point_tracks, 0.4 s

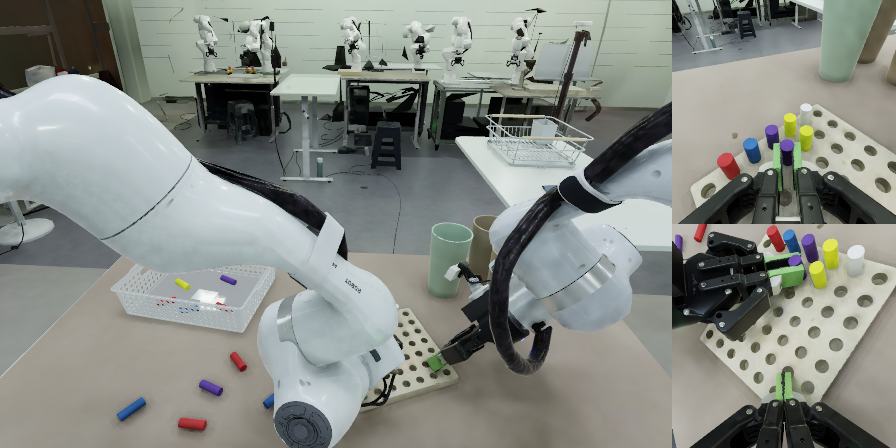R 176 243 676, -66 62 42, 52 -3 85, 0. L 77 199 748, 33 -9 94, 93 18 -31, 12. Camera 565, 1 -88 -48
0: (491.9, 327.2, 0.625)
1: (433.7, 363.7, 0.667)
2: (437.1, 359.9, 0.685)
10: (358.3, 350.7, 0.635)
11: (383.4, 328.3, 0.742)
12: (367.6, 324.0, 0.753)

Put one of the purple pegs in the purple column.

0: (491.8, 327.0, 0.625)
1: (433.7, 363.8, 0.667)
2: (437.2, 359.9, 0.685)
10: (358.4, 350.0, 0.635)
11: (386.7, 329.1, 0.740)
12: (364.7, 323.1, 0.754)
